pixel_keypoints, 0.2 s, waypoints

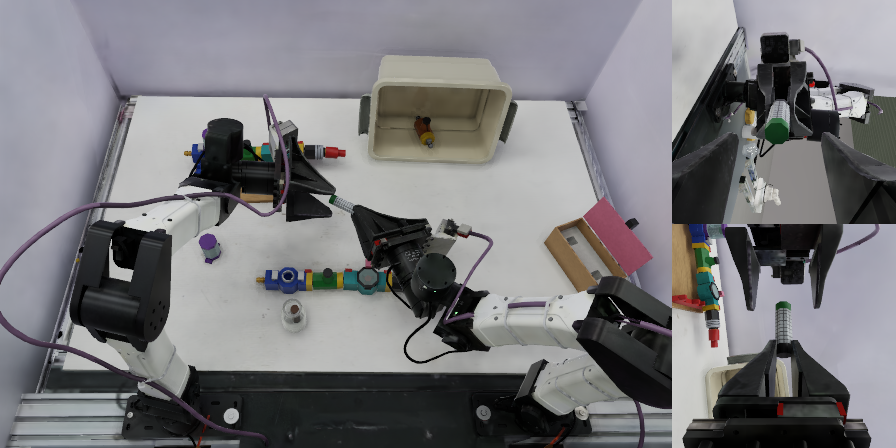R 43 -17 860, -37 -80 47, 14 -55 -82, 15. L -17 -43 868, 99 5 12, 13 -55 -82, 60. Camera 954, 1 -52 -85

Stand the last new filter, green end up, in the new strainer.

R555575500525490493526480507 L423455502497437501492481505
